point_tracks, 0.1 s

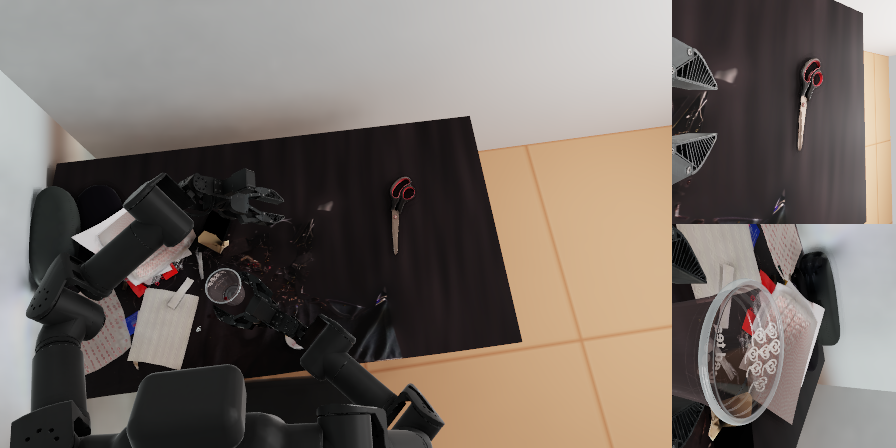R -292 169 1316, -83 -32 46, 47 -84 26, 89. L -142 -35 1238, 70 15 70, 9 95 -29, 39. Camera 1386, 0 -30 -95
0: (259.4, 306.7, 1.261)
1: (213.5, 306.8, 1.302)
2: (235.7, 270.4, 1.331)
10: (237.5, 200.9, 1.155)
11: (279.0, 221.0, 1.229)
12: (277.6, 198.4, 1.247)

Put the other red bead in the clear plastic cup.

0: (259.5, 306.5, 1.261)
1: (213.4, 307.1, 1.301)
2: (236.1, 269.7, 1.330)
10: (237.5, 200.9, 1.155)
11: (279.0, 221.1, 1.229)
12: (277.6, 198.3, 1.247)
